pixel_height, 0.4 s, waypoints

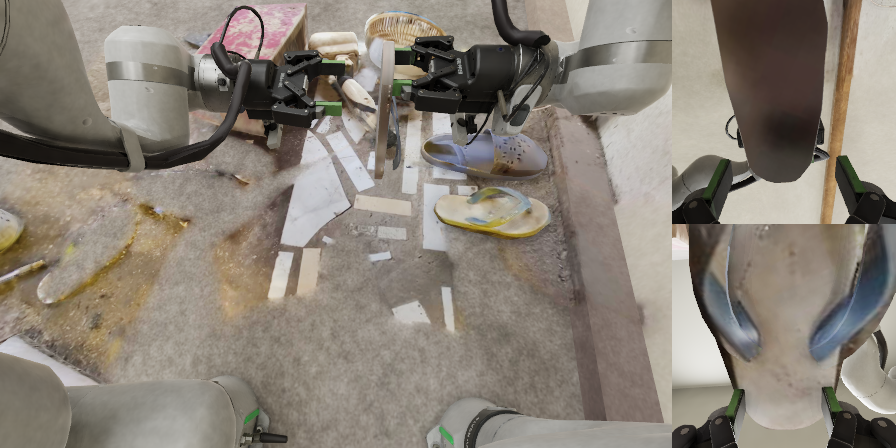R 65 340 421, -100 1 9, -9 -4 -100, 67. L -1 373 427, 100 2 -7, 7 4 100, 91. Camera 700, -4 90 44, 100 4 0

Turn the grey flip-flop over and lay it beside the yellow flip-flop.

R420084351498499478461 L302085333500502497500
